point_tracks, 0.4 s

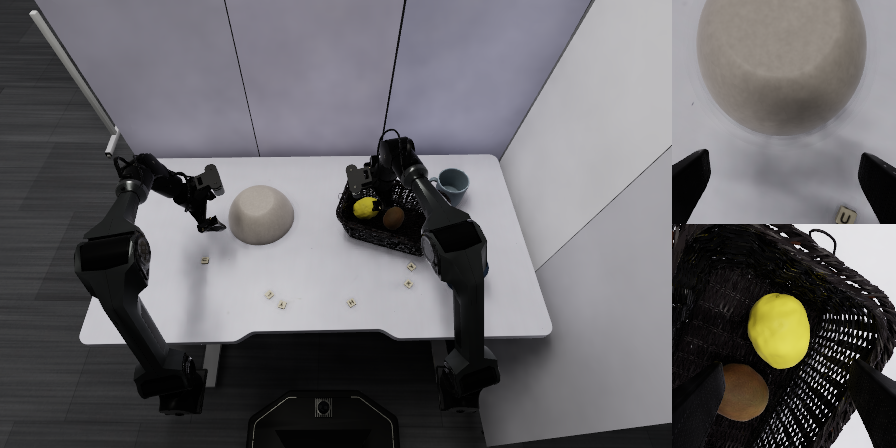R 99 -82 1020, -17 34 92, -20 -93 31, 82. L -322 -33 1008, 34 32 88, 40 80 -45, 99. Camera 946, 0 -53 -85
0: (385.7, 172.9, 0.909)
1: (377.1, 211.0, 1.004)
2: (368.6, 177.0, 1.036)
10: (184.1, 193.9, 0.902)
11: (221.3, 229.6, 0.981)
12: (209.9, 194.4, 1.034)

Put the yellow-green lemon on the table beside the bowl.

0: (385.7, 172.9, 0.909)
1: (377.1, 210.9, 1.004)
2: (368.6, 177.1, 1.036)
10: (185.3, 193.9, 0.904)
11: (222.9, 229.9, 0.980)
12: (212.6, 194.6, 1.036)
